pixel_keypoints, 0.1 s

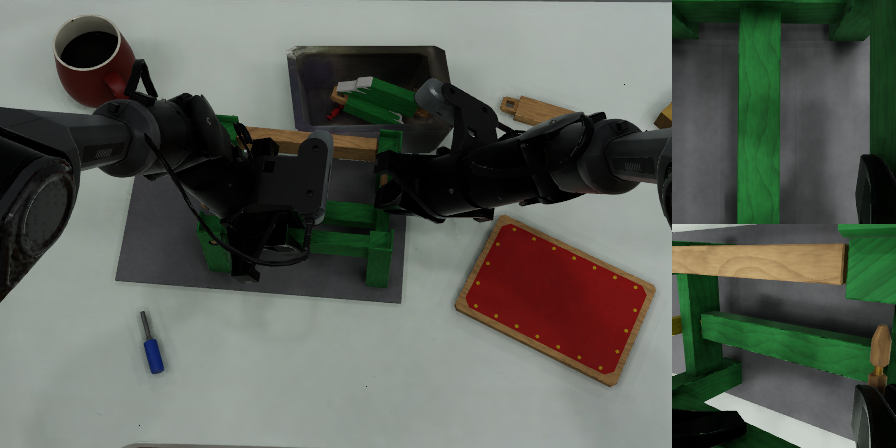R 55 -26 952, -61 14 78, 77 32 55, 6. L -46 14 938, 42 41 81, -11 91 -41, 14. Camera 955, 0 -40 -92

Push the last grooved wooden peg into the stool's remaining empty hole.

R638423501547450502561459499 L395443503454534505457508499
